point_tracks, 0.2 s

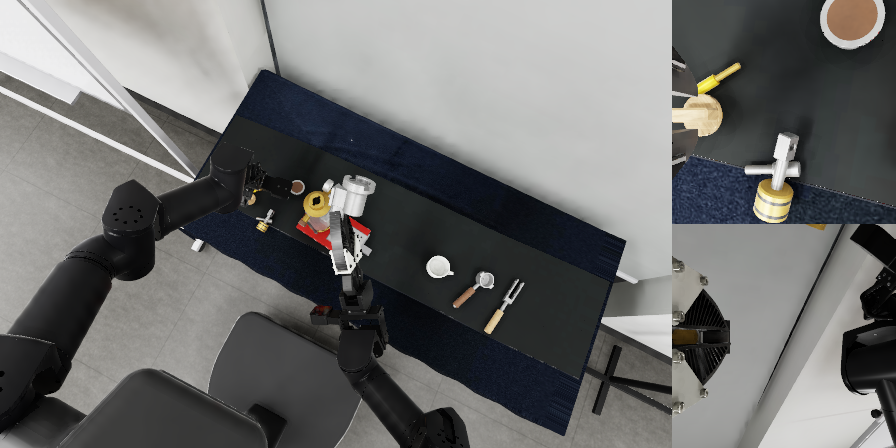R 3 -21 867, -23 -94 -27, -32 33 -89, 12. L -264 -83 1193, -14 20 97, -27 93 -23, 27. Camera 1174, -1 -25 -97
0: (349.4, 264.4, 0.898)
1: (339.8, 212.2, 0.881)
2: (335.1, 216.7, 0.852)
10: (245.1, 184.4, 1.076)
11: (245.7, 203.5, 1.187)
12: (250.7, 189.1, 1.198)

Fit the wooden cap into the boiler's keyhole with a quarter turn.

0: (349.4, 264.3, 0.899)
1: (338.9, 213.0, 0.876)
2: (336.0, 215.8, 0.858)
10: (245.0, 184.4, 1.076)
11: (247.1, 199.3, 1.190)
12: (249.3, 193.2, 1.195)
